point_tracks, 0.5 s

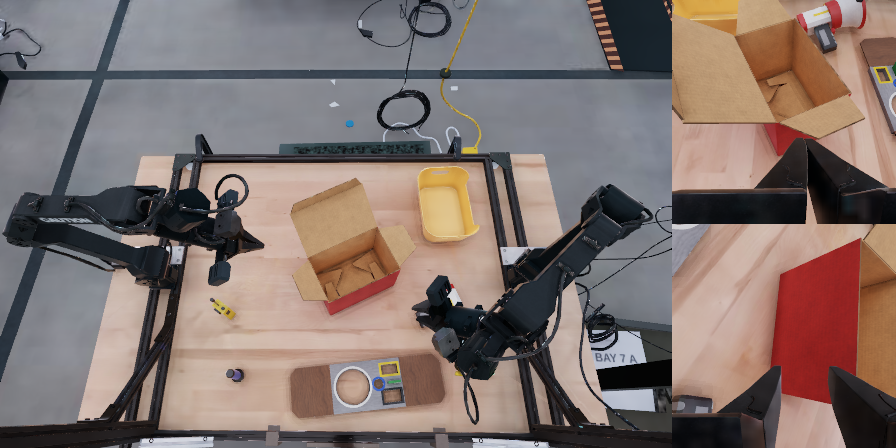R 177 188 853, -67 0 74, -40 -85 -35, 26. L -156 43 809, 77 26 58, 1 91 -41, 0. Camera 1032, -2 -41 -91
0: (472.3, 323.1, 0.764)
1: (423.4, 321.3, 0.861)
2: (416.3, 304.4, 0.845)
10: (199.7, 230.8, 0.740)
11: (257.5, 250.2, 0.805)
12: (258.2, 240.9, 0.813)

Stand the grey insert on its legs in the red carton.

0: (460.6, 346.3, 0.750)
1: (419.2, 353.0, 0.850)
2: (411.7, 330.1, 0.849)
